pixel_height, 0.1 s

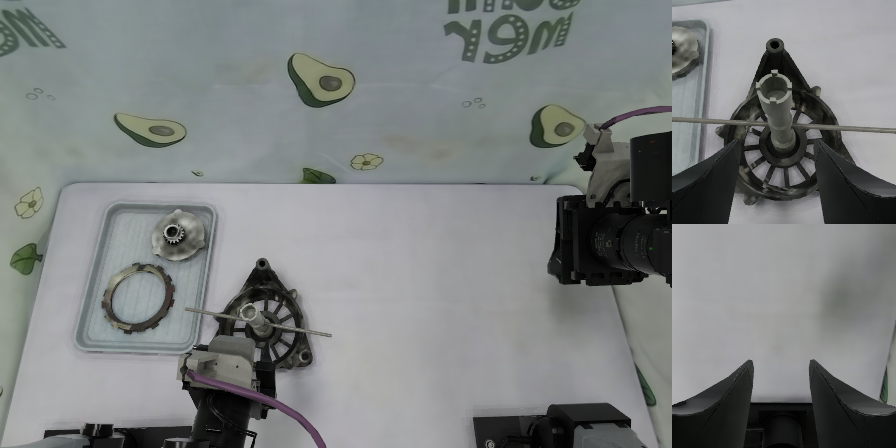R 298 548 174, -1 91 41, 100 0 4, 38. L -117 594 79, 8 32 95, 99 5 -10, 50. Camera 728, 0 92 38, 100 0 0

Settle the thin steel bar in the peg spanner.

R569263181500500500501 L245344138500500498501
